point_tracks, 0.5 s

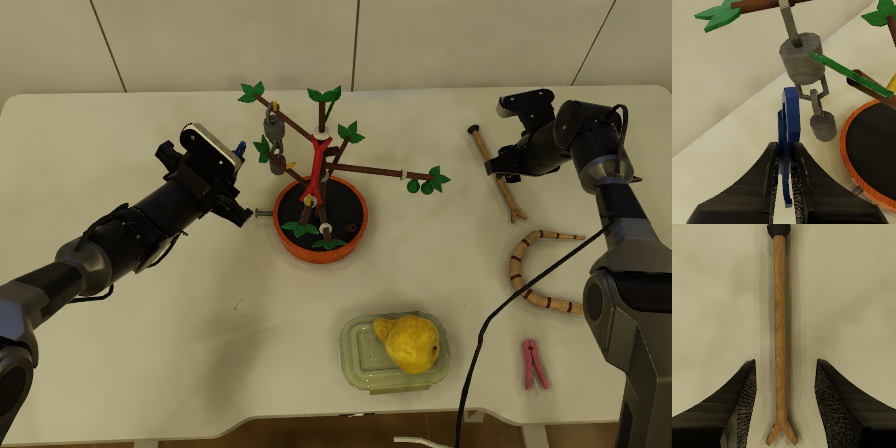R 279 -89 981, -14 14 98, 96 -24 17, 39. L -142 -85 858, 38 -46 80, 76 65 1, 8. Camera 855, 3 -50 -86
0: (549.2, 147.2, 0.863)
1: (496.2, 171.5, 0.976)
2: (530.0, 163.2, 0.986)
10: (182.4, 200.1, 0.762)
11: (240.6, 169.1, 0.858)
12: (225.0, 155.8, 0.857)

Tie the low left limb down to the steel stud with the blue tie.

0: (549.1, 147.2, 0.863)
1: (495.7, 171.6, 0.976)
2: (530.2, 163.1, 0.986)
10: (186.1, 200.0, 0.762)
11: (242.5, 166.6, 0.857)
12: (231.4, 157.2, 0.857)
